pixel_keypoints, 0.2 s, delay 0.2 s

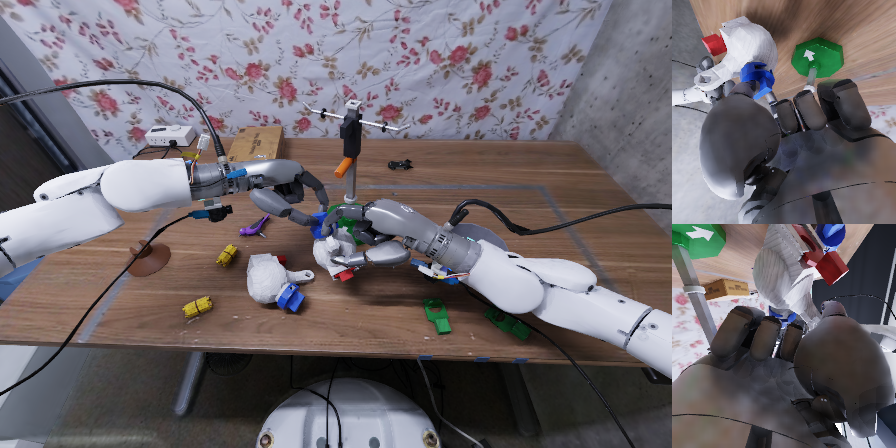R -6 36 491, -86 39 32, 33 92 -21, 37, tips -42 -137 236, -41 -184 236, -13 -138 139, 5 -143 129, 24 -148 124. L -31 -11 528, 62 72 30, 39 -62 68, 10, tips -51 158 221, -51 176 222, -25 148 130, -6 152 122, 12 163 111. Camera 538, -1 -69 -73

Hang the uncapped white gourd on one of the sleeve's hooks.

R562490504494523496498540512t504491498i503508498 L438413500486485493481495507t500500500i500500500
